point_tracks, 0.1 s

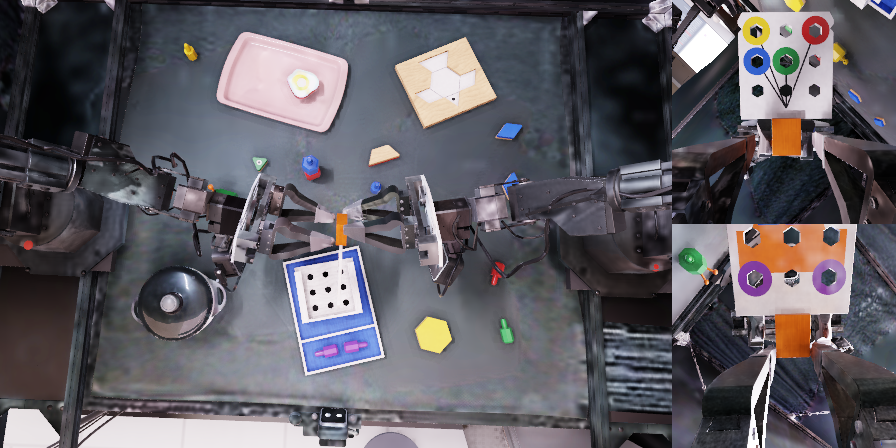R 20 -3 531, -98 15 14, -2 59 -80, 26. L -14 7 537, 96 24 14, 3 -59 80, 48. Camera 708, 0 -15 -99
0: (443.9, 206.7, 0.515)
1: (350.8, 211.5, 0.550)
2: (351.1, 232.0, 0.513)
10: (235.6, 206.7, 0.520)
11: (326.9, 214.6, 0.565)
12: (324.3, 245.9, 0.510)

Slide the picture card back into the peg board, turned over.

0: (443.9, 206.8, 0.515)
1: (350.8, 213.8, 0.546)
2: (351.1, 229.7, 0.517)
10: (239.4, 207.1, 0.522)
11: (329.9, 216.0, 0.567)
12: (327.7, 246.5, 0.512)
